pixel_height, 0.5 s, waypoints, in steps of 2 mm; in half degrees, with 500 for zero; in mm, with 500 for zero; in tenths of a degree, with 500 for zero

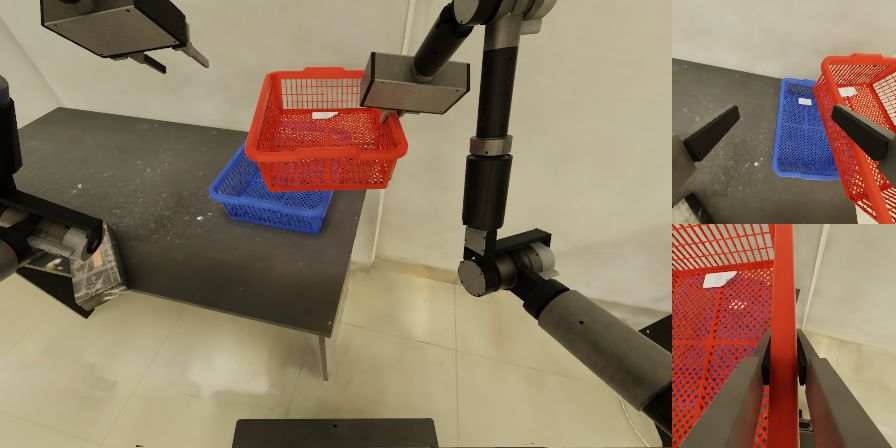R 108 297 551, -12 79 61, 99 12 4, 14. L -279 200 562, 21 71 67, 98 -17 -13, 82. Base. Camera 1252, 0 75 66, 100 0 0

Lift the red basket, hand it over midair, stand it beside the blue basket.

R389118478500500500486 L254080512489482507499 B500500499
